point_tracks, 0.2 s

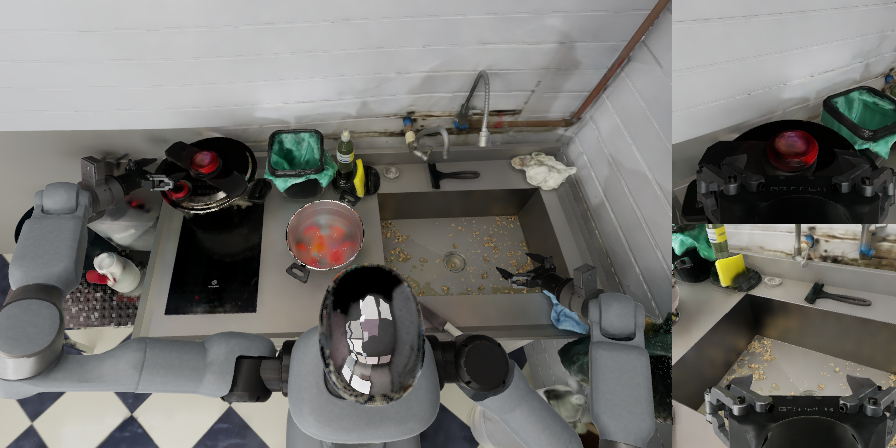R 492 102 1063, -35 -33 88, 90 -36 23, 102. L -456 -161 1043, 41 -42 81, 88 40 -24, 101. Camera 1150, -1 -49 -87
0: (546.5, 279.5, 0.958)
1: (493.2, 268.4, 1.049)
2: (527.7, 251.9, 1.077)
10: (134.6, 180.0, 0.946)
11: (188.5, 173.8, 1.028)
12: (154.3, 157.8, 1.057)

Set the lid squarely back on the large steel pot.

done
